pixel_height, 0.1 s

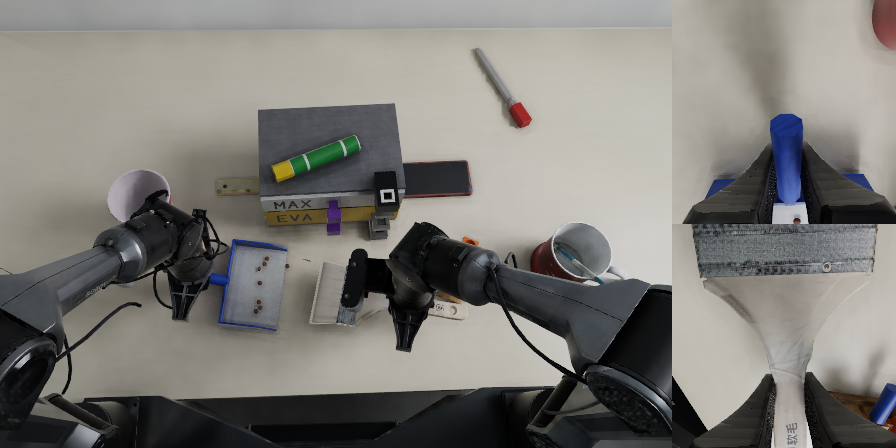R 123 786 177, 8 100 -2, 18 0 98, 21. L -201 802 223, -6 100 3, 10 -2 100, 17. Camera 848, 2 93 36, 100 -2 0

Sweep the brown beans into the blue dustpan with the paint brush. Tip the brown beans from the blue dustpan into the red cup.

R386300051500501495479 L197277044499501502483
